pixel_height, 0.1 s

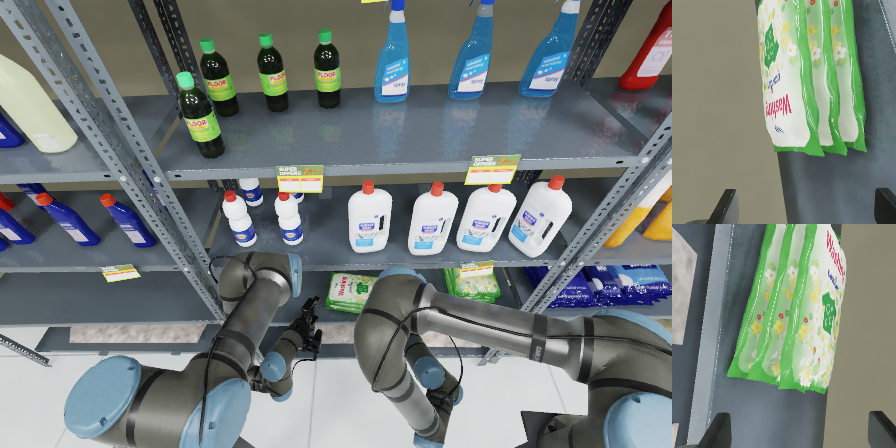R 147 1107 550, -23 51 83, -11 -86 49, 88. L -127 1114 595, 39 38 84, -15 93 -35, 88. Camera 1227, -4 74 67, 100 5 0

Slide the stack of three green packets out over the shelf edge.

R391316113502498500500 L317306107500503500500
